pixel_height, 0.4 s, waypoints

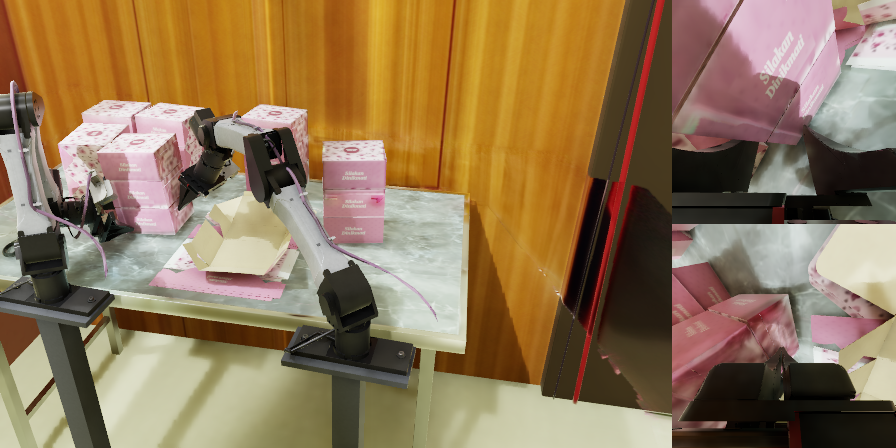R -368 692 1303, -47 84 25, 74 54 -40, 0. L -508 717 1292, 79 20 58, 42 52 -74, 64. Camera 760, 0 50 87, 100 0 0

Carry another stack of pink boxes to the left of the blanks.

R187206060501504498501 L128220036497502498499
